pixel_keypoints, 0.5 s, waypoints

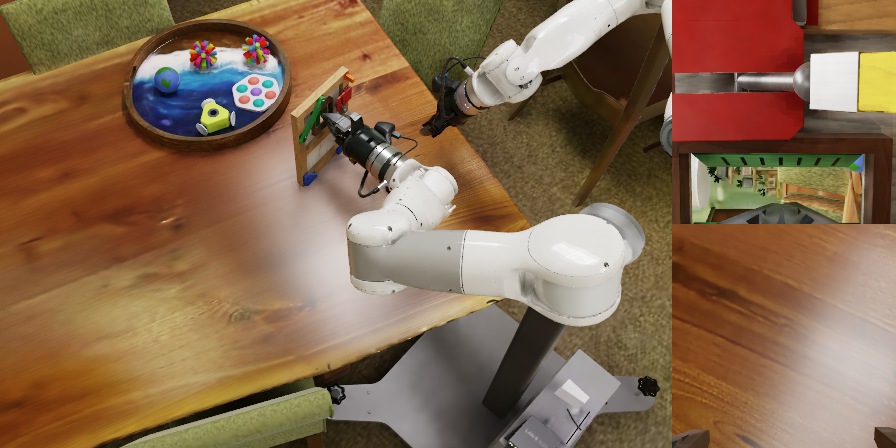R 217 -232 1421, -38 17 91, 63 -67 39, 57. L -23 -230 1342, -70 -60 38, 1 52 85, 0. Camera 1204, 0 -51 -86

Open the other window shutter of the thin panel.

R622323500583367499603335501 L526387502486346501485337501
